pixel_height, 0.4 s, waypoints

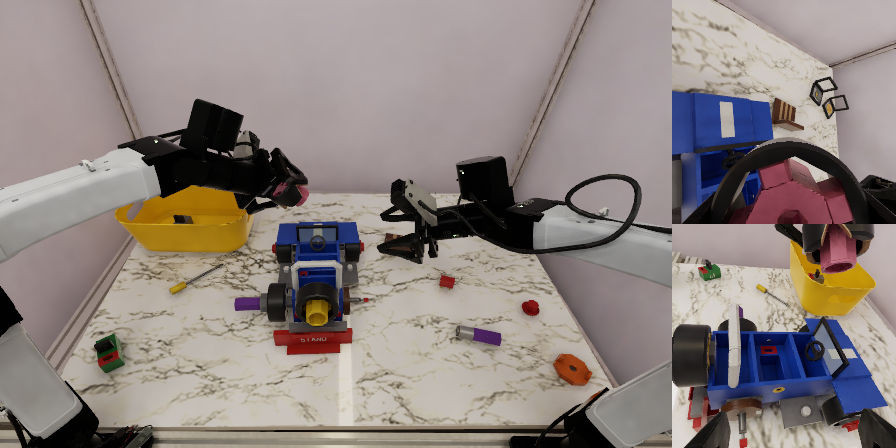R 98 415 466, -90 38 22, 16 -18 97, 73. L -96 373 549, 62 56 55, 68 -73 -2, 78. Camera 647, 1 65 76, 100 -1 0

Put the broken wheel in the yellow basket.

R382276113447482489501 L232180228510497558460
